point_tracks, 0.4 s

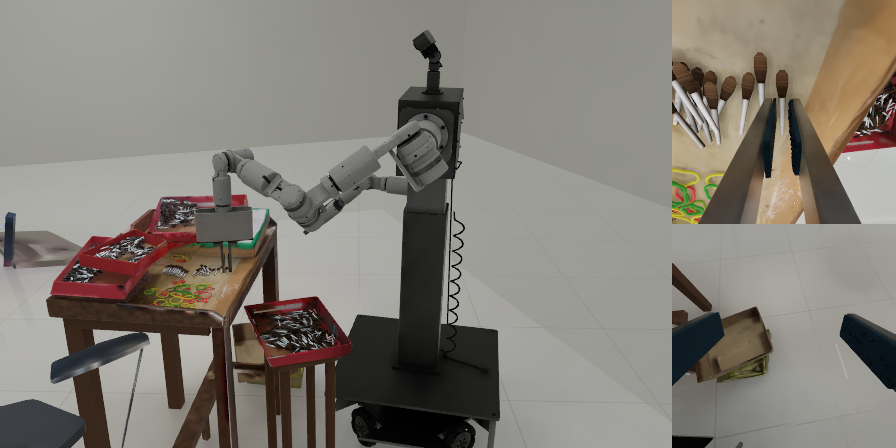R -112 14 2628, -72 58 38, 21 -34 91, 94. L -321 128 1811, 0 94 35, 98 -6 17, 9. Base. Camera 970, 0 -94 -34
0: (329.9, 210.9, 2.582)
1: (306.3, 232.1, 2.576)
2: (313.1, 222.8, 2.680)
10: (224.6, 229.4, 1.769)
11: (232.0, 267.2, 1.813)
12: (222.0, 267.9, 1.808)
base: (0.000, 0.000, 0.000)

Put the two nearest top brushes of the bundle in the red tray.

10: (224.3, 223.2, 1.763)
11: (232.0, 261.3, 1.806)
12: (221.6, 262.0, 1.801)
